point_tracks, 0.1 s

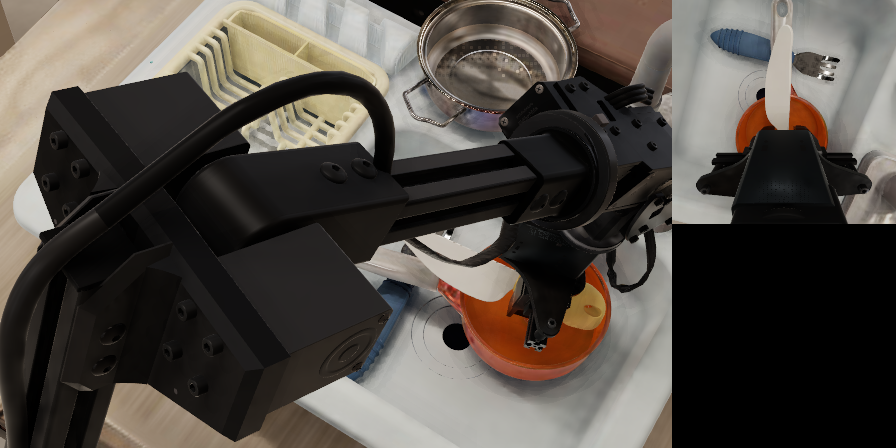R 117 39 624, -17 44 88, 26 -85 47, 20. Camera 622, 0 -52 -85
0: (613.0, 196.1, 0.518)
1: (527.0, 318.7, 0.614)
2: (538.1, 260.4, 0.633)

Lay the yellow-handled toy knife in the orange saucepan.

0: (612.0, 190.8, 0.526)
1: (525.5, 304.1, 0.625)
2: (530.3, 275.5, 0.635)
